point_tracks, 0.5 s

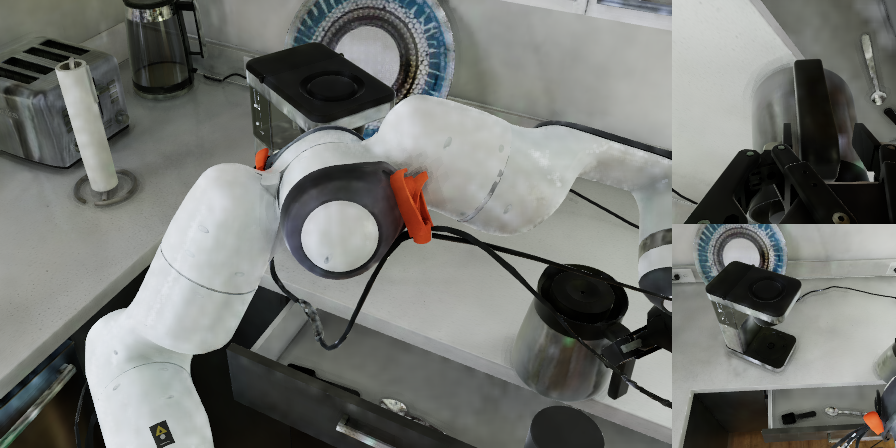R 413 185 993, -19 44 88, -91 26 -33, 55. Camera 909, 0 -78 -63
0: (675.1, 326.8, 0.888)
1: (643.1, 344.7, 1.005)
2: (603.2, 361.5, 0.981)

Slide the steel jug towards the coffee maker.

0: (677.3, 328.4, 0.890)
1: (643.9, 343.8, 1.008)
2: (604.1, 361.1, 0.983)
